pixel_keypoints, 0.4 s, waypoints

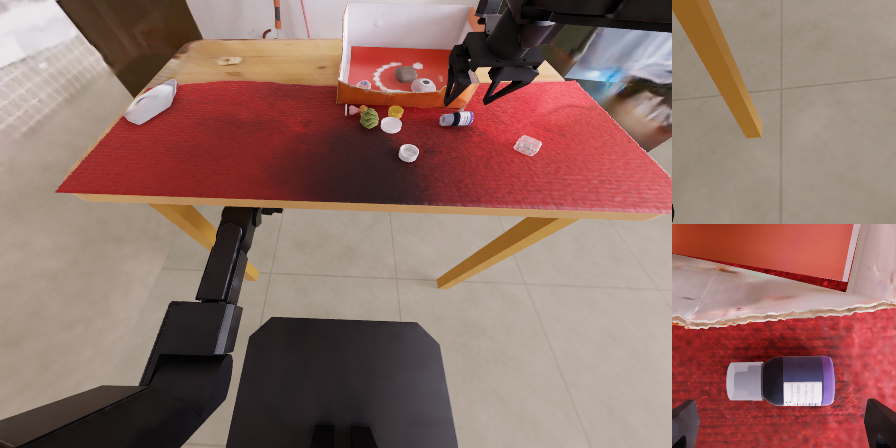R 249 -237 401, -2 29 96, 100 -5 3, 74. L -220 -101 634, -3 -50 87, 99 12 10, 99. Base. Camera 286, 0 -50 -86

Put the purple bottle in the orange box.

R666255617598348582644345584 B500500500
